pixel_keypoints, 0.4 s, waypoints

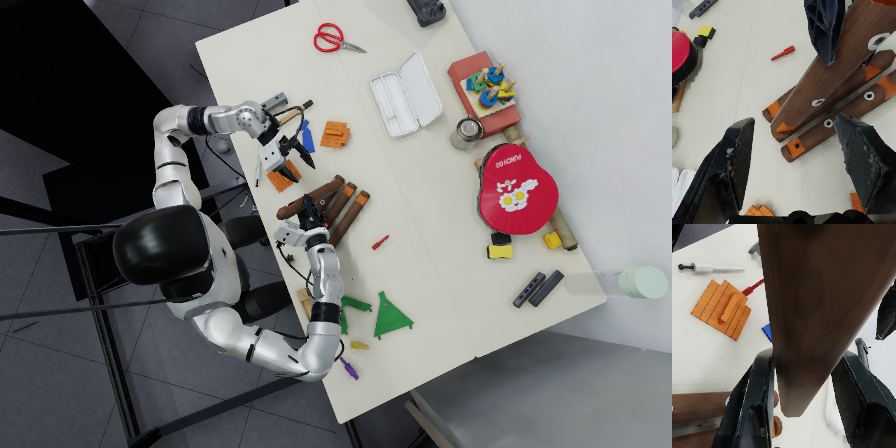R -77 -52 891, -32 -81 50, 44 -59 -68, 30. L -78 -123 881, 61 65 45, -79 49 37, 51. Camera 1040, 0 -19 -98

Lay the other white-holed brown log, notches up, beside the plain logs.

R490556508471489473480479481 L442389458460456480487439466
